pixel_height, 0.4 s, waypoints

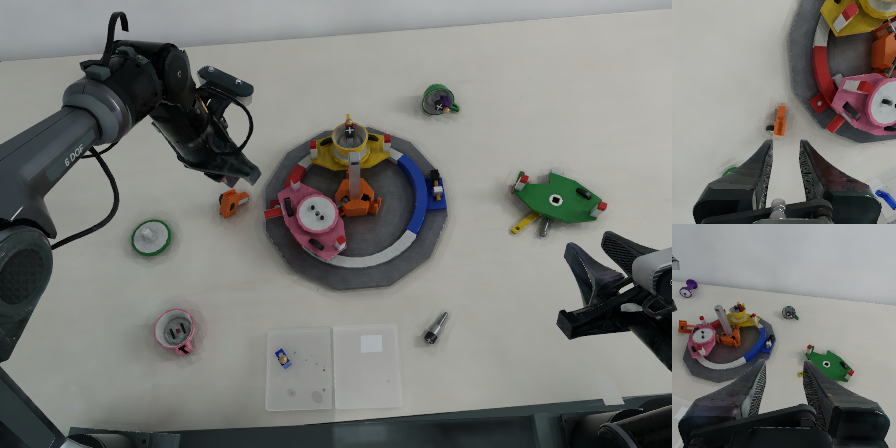R 248 472 192, -28 42 86, 95 2 30, 37. L -183 584 365, 8 99 8, 84 -3 -55, 28. Camera 695, -4 90 43, 100 4 0

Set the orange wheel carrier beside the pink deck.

R595251223500500500499 L230190053500517503501
